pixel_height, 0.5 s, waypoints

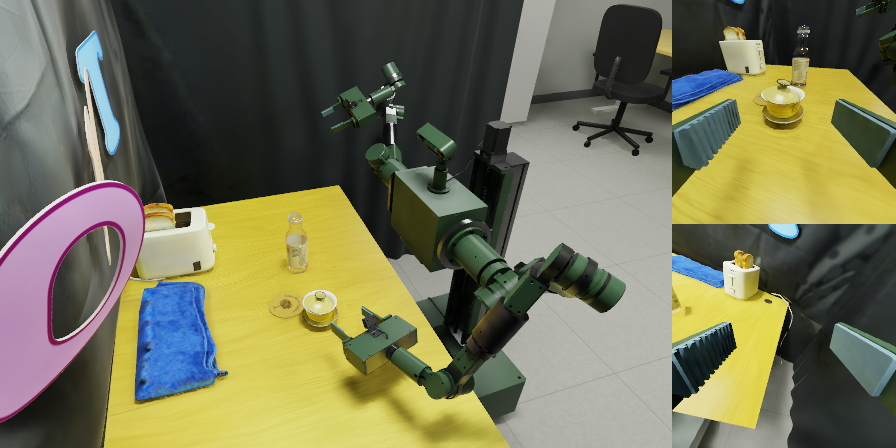R -21 631 1584, -89 35 -31, -42 -32 85, 86. L 36 823 787, -57 20 79, 81 0 59, 86. Base. Head 0 32. Camera 922, 0 56 83, 100 0 0

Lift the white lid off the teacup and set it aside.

R330121291 L351321100500500500501 B524498500
